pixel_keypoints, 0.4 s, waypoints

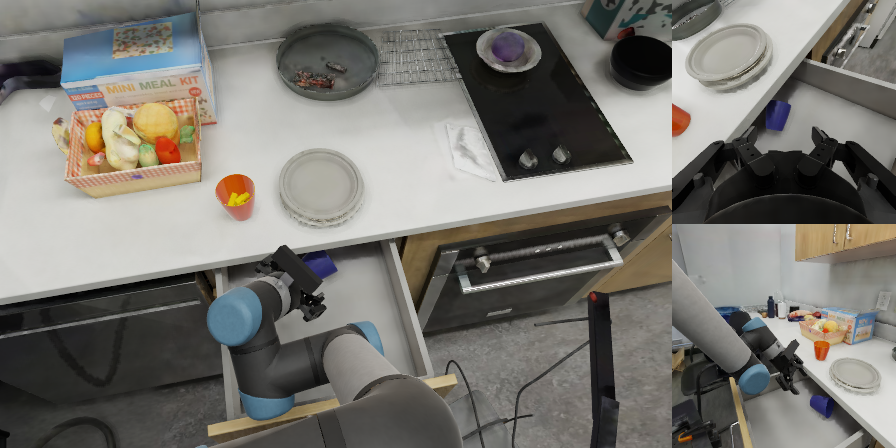R -65 112 978, 28 -7 96, 72 68 -16, 85. Camera 891, 0 -51 -86

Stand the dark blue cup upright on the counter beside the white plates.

R447608633446575621490604616
